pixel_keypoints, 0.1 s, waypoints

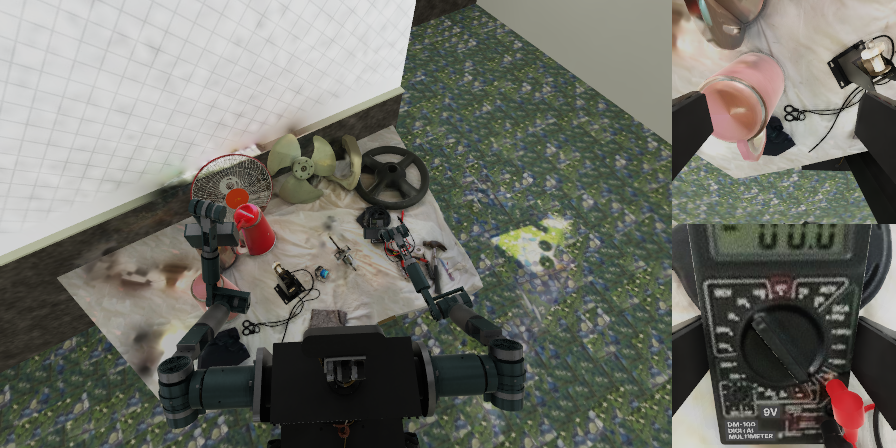R 197 32 1655, 1 -6 100, 100 -2 -1, 68. L -398 91 1231, -2 50 87, 100 -4 5, 79. Camera 1506, -1 -49 -87

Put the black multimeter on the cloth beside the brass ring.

R545513497534509497550509497 L377515500403538500372540500
